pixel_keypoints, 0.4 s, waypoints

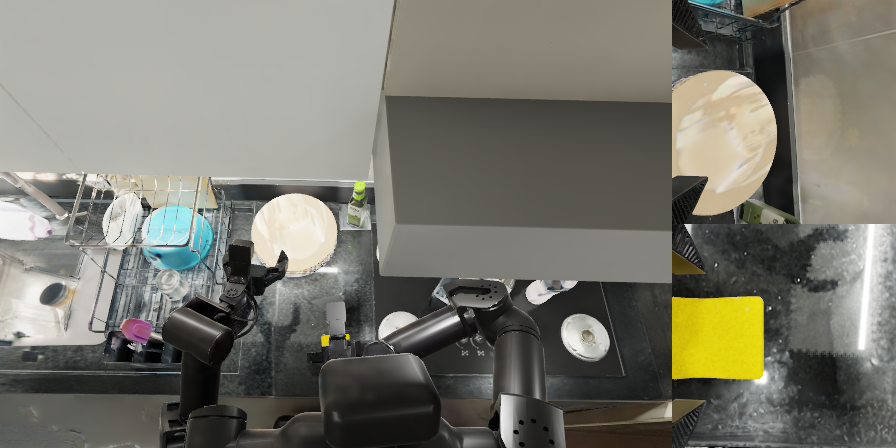R 1 358 1226, -3 27 96, 100 -6 5, 103. L -188 62 1152, 10 -47 88, 99 13 -5, 103. Camera 1279, 1 -43 -90

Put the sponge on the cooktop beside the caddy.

R502698511480698510522694510
